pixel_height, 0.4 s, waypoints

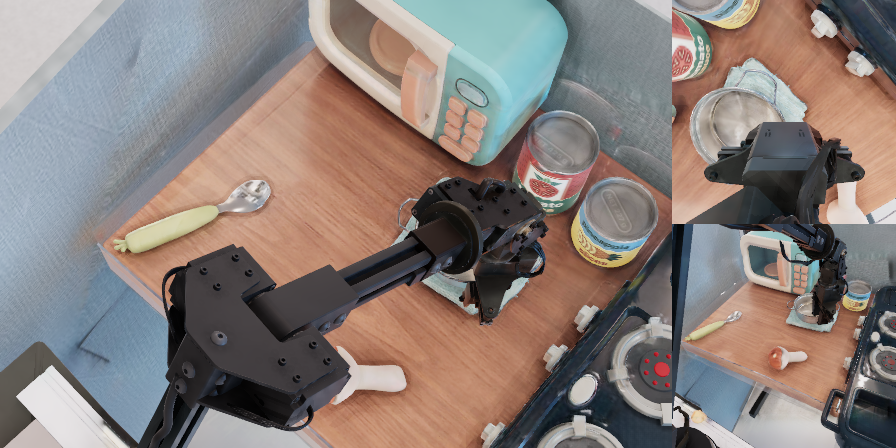R 124 824 338, -1 100 7, 2 7 -100, 29. Camera 864, 0 90 43, 100 0 0

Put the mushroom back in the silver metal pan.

R478274050500500500516
